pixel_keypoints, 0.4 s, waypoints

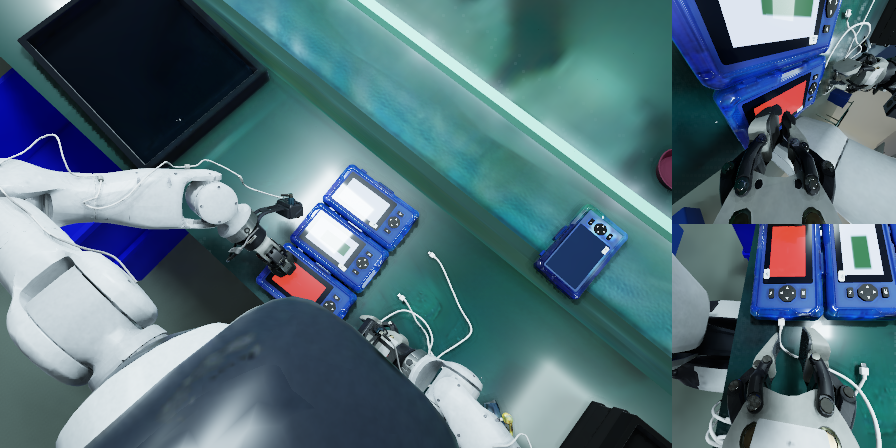R 52 225 950, -65 -35 68, 61 -77 19, 27. L -104 100 971, 56 59 58, 56 24 -79, 0. Camera 1020, 0 -24 -97

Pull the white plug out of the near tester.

R559705499511674498526643499 L415527498453574499449570499
